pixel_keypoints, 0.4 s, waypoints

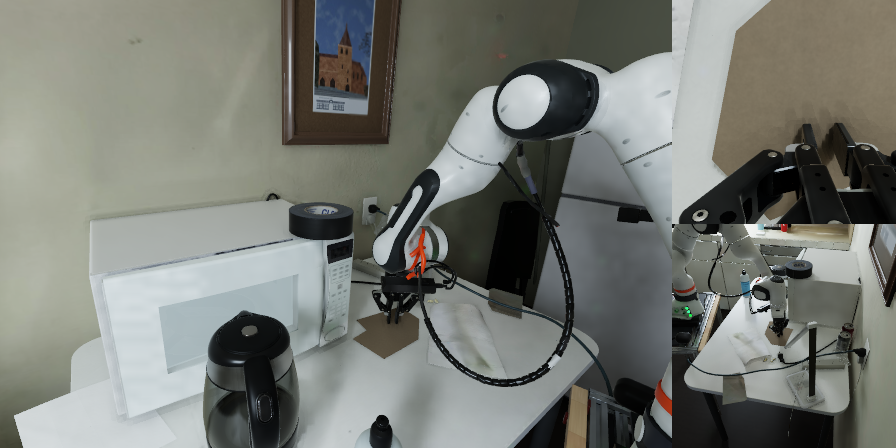R 164 274 944, -5 94 33, -100 -5 -2, 20. Camera 551, 4 -95 -30

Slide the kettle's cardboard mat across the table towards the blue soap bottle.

R563602466564659464552658465
